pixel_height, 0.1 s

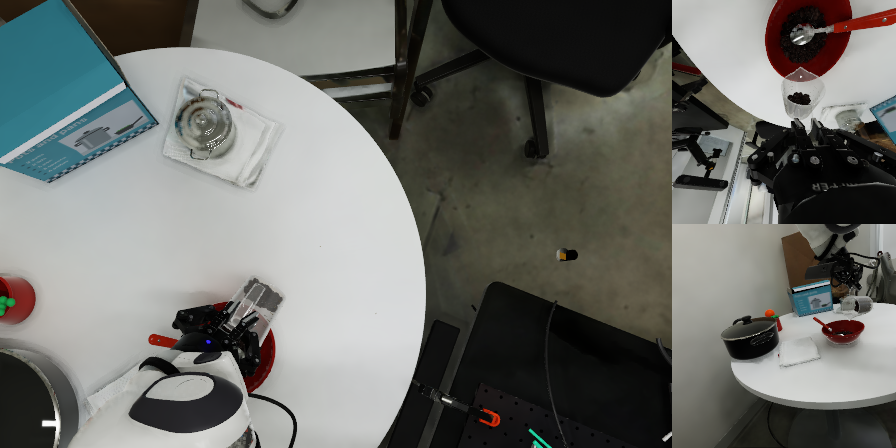R -139 912 21, 29 83 48, -85 -1 52, 22. Camera 1106, 0 99 17, 100 0 0

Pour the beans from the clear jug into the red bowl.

R230321193520501487478
